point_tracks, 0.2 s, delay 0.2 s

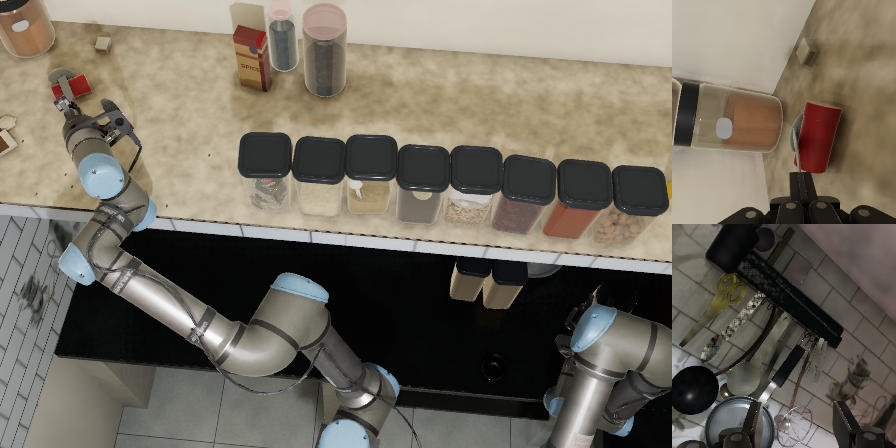R 688 197 1901, 38 -90 21, 71 13 -70, 50. L -564 -254 1564, -42 -56 72, 37 61 70, 2. Camera 2228, 0 -46 -89
0: (586.6, 343.1, 1.875)
1: (587.9, 297.2, 1.926)
2: (613.8, 302.7, 1.877)
10: (81.9, 131.5, 1.478)
11: (75.6, 108.9, 1.572)
12: (69.2, 101.4, 1.556)

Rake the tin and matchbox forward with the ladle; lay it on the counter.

0: (586.5, 343.0, 1.875)
1: (587.8, 297.1, 1.926)
2: (613.8, 302.6, 1.876)
10: (79.5, 142.4, 1.465)
11: (75.0, 117.6, 1.558)
12: (69.3, 110.6, 1.544)
